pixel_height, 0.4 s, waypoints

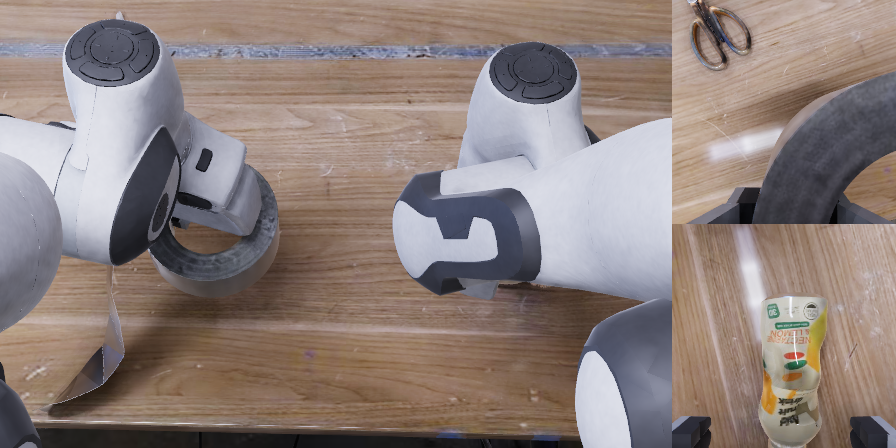R 158 1011 464, 1 100 -2, 25 1 97, 77. L -171 956 453, -2 100 1, 96 2 -29, 28. Camera 1127, 0 91 42, 100 0 0

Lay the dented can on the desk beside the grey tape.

R489222108502501501501 L161211171500500500493
